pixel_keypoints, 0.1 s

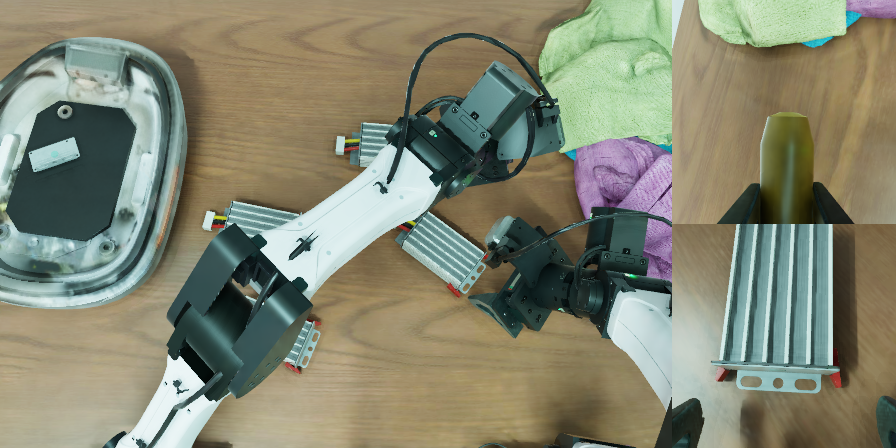R 213 69 899, -54 -8 84, 59 -75 30, 83. L 198 -117 859, 42 -25 87, 25 96 15, 23. Camera 906, 1 -33 -94

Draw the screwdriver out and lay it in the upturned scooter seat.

R730598500636623499677531500 L601362471627359476618317476
